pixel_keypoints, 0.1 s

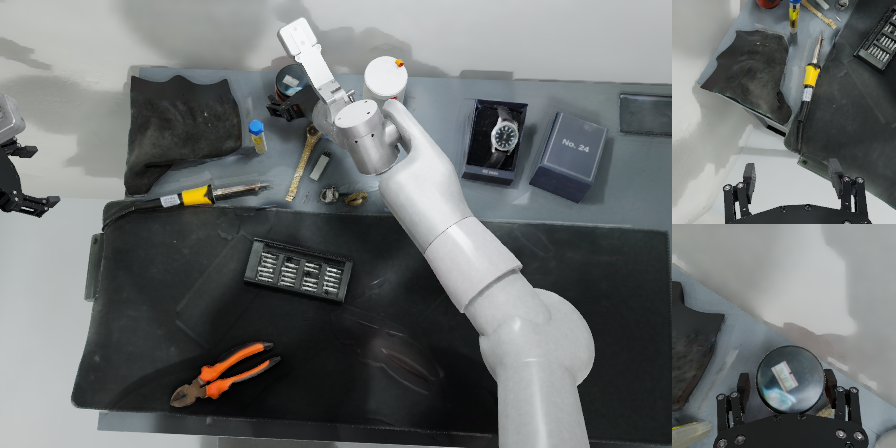R -62 -208 1258, -41 -39 82, 82 -55 15, 69. L -391 -62 1058, 51 -5 86, 47 86 -23, 70. Camera 1208, 0 -26 -97

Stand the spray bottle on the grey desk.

R493334495436325495487279496 L130430500217475500189385501
